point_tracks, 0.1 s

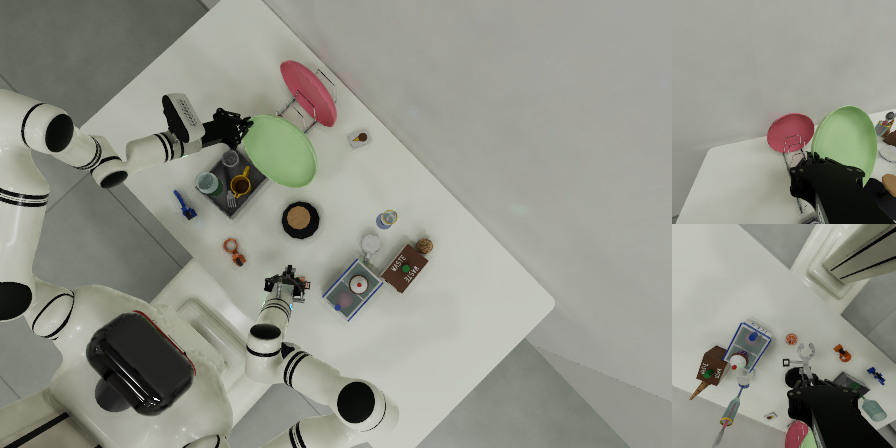R -110 122 1188, 4 -28 96, -99 -13 0, 11. L -197 -224 1151, 69 -36 63, 50 87 -5, 4. Camera 1354, 1 -7 -100
0: (280.5, 299.3, 1.073)
1: (294.7, 278.3, 1.188)
2: (281.1, 276.5, 1.188)
10: (200.8, 136.4, 1.076)
11: (249.7, 127.5, 1.151)
12: (244.4, 118.2, 1.152)

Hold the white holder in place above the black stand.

0: (280.4, 299.4, 1.073)
1: (292.2, 278.1, 1.188)
2: (283.5, 276.9, 1.188)
10: (195.5, 128.0, 1.081)
11: (246.2, 115.4, 1.144)
12: (242.1, 107.2, 1.143)
